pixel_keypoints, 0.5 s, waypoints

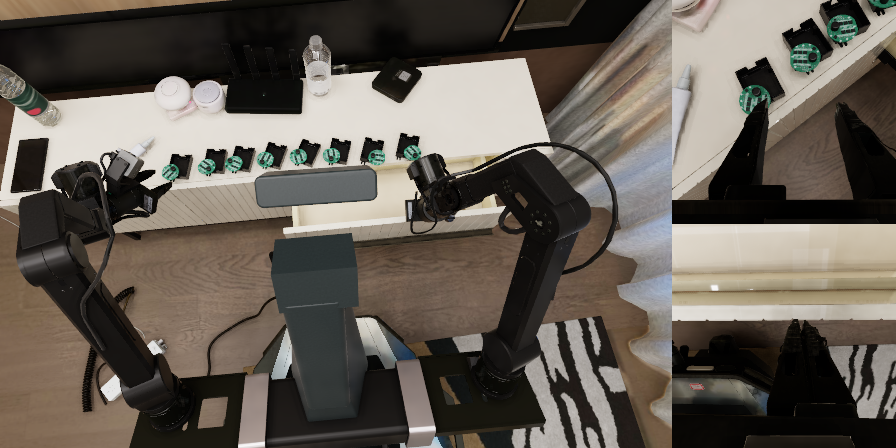R 208 -36 913, -2 3 100, 100 -6 2, 0. L -402 -102 869, 39 -48 79, 85 52 -10, 49. Camera 1073, -1 -30 -95

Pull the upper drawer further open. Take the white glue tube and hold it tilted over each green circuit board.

R579457540565470534573470534 L270448553323427548302408547
